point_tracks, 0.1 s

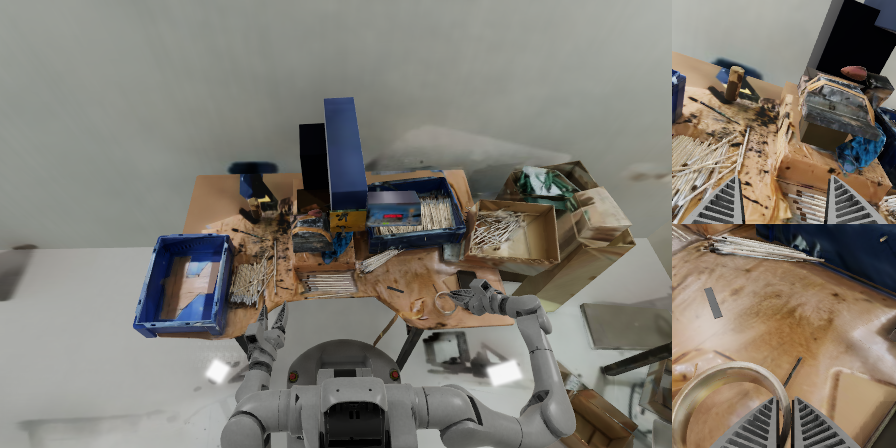R 455 279 1479, -47 3 88, 70 -60 40, 9. L -207 285 1289, 5 -55 83, 95 -24 -22, 66. Camera 1445, 0 -56 -83
0: (476.8, 299.9, 1.373)
1: (450.0, 297.8, 1.473)
2: (454.3, 292.8, 1.485)
10: (268.3, 335.4, 1.189)
11: (286.9, 304.9, 1.279)
12: (263.8, 309.9, 1.298)

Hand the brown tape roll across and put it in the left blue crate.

0: (474.4, 297.2, 1.350)
1: (447.7, 295.2, 1.450)
2: (451.4, 290.9, 1.460)
10: (271.7, 331.6, 1.193)
11: (287.7, 303.8, 1.288)
12: (273.2, 305.6, 1.300)
